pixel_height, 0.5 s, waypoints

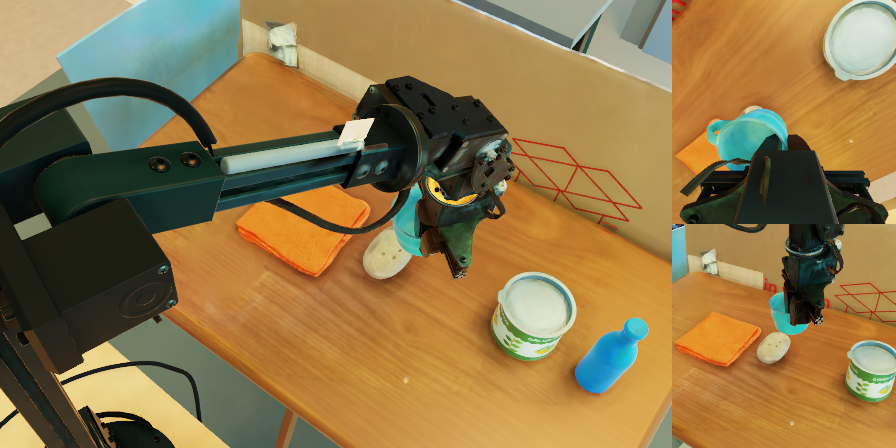R 83 459 299, 0 99 15, 26 14 -95, 5. Camera 564, 0 83 56, 100 0 0

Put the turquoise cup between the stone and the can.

R462299038498505502495
